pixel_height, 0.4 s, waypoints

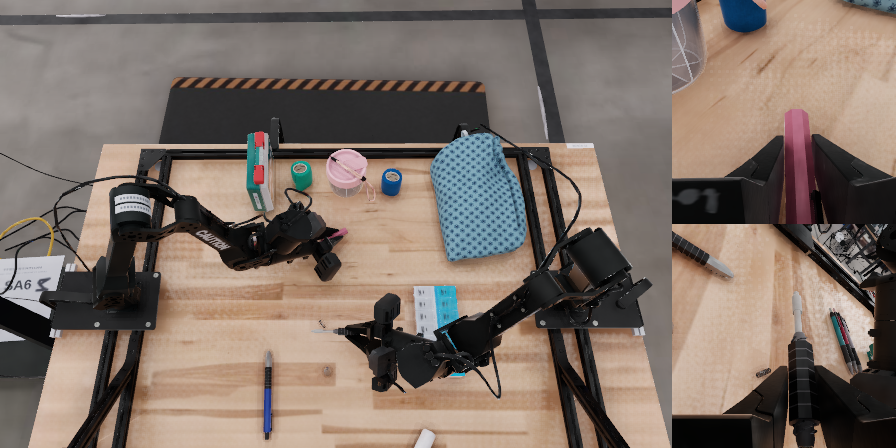R 19 955 220, -86 38 36, 1 -67 74, 13. L -13 1012 448, 74 52 42, 52 -4 -86, 13. Camera 1044, -1 90 43, 100 1 0

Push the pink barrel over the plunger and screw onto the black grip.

R352332090500500500487 L327273058471525486487
